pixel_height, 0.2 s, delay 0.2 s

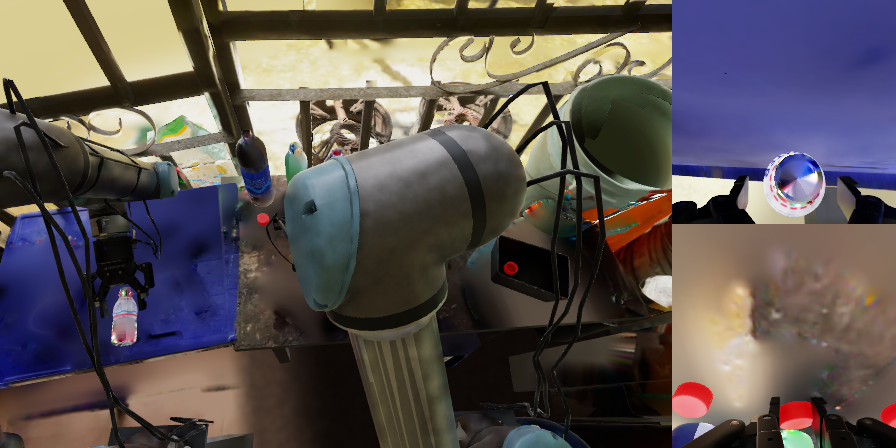R -46 848 454, -9 85 51, -98 1 -20, 28. L -430 863 213, 20 41 -89, 98 0 22, 75. Camera 867, 5 89 46, 100 -5 0

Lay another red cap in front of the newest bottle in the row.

R301218018500500500472 L125313000500500500499
